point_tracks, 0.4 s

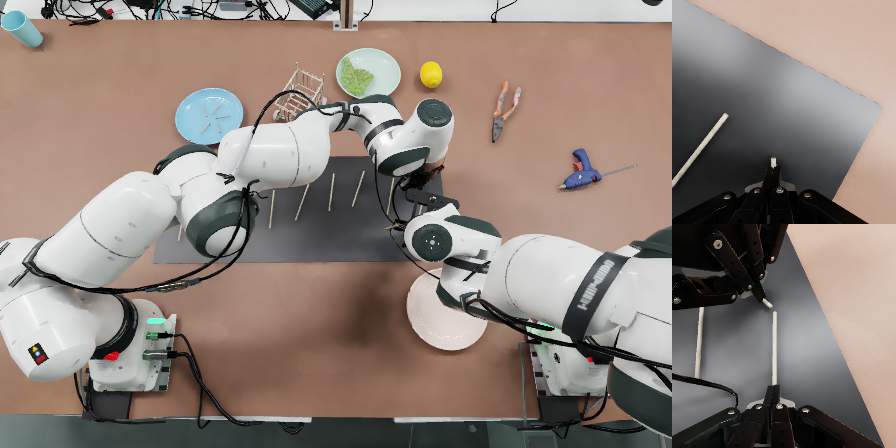R 214 11 1067, 12 -7 99, 96 27 -10, 3. L 228 -102 1108, 10 31 94, 87 -48 7, 3. Camera 1017, 0 -36 -93
0: (420.3, 232.2, 0.948)
1: (412.3, 227.2, 1.068)
2: (420.7, 229.5, 1.066)
10: (423.0, 167.5, 0.994)
11: (422.0, 185.0, 1.108)
12: (414.8, 188.9, 1.107)

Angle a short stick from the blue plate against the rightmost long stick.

0: (420.4, 232.2, 0.948)
1: (412.8, 227.4, 1.068)
2: (420.3, 229.4, 1.066)
10: (423.8, 169.4, 0.997)
11: (422.1, 186.7, 1.111)
12: (415.9, 190.1, 1.109)
